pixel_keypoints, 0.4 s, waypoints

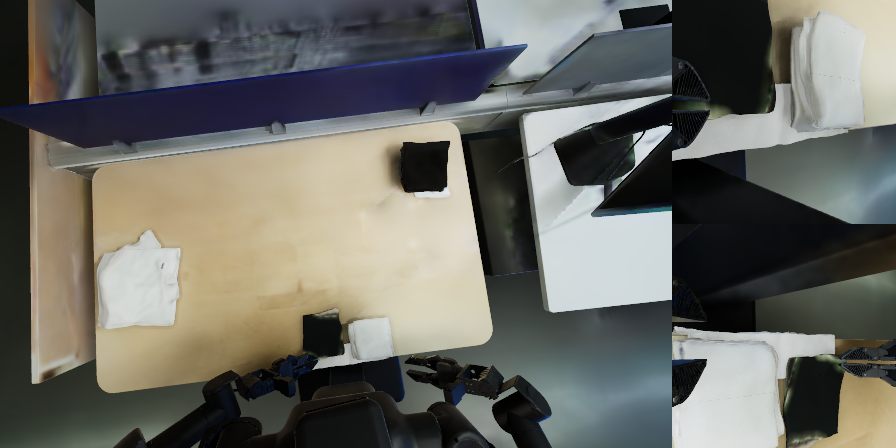R 251 481 958, -73 18 66, -15 -98 10, 30. L -83 501 1039, 74 -1 67, 10 99 -10, 9. Camera 1131, -1 -10 -100

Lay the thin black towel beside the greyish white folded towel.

R607719500574723499572697501 L451726504479712504478705503
